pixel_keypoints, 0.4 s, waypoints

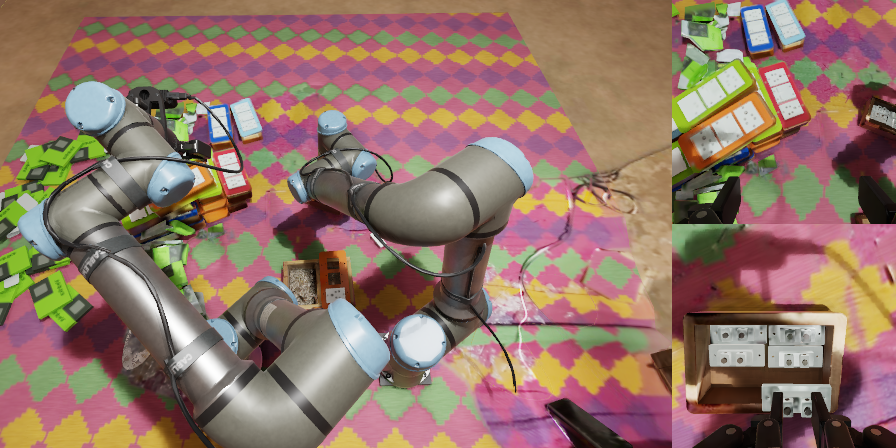R -16 -101 1189, 0 50 86, 93 31 -18, 24. L -340 -149 821, 2 3 100, 100 -2 -2, 87. Camera 1059, 0 -50 -87

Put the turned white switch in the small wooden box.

R495425514492457511498460515
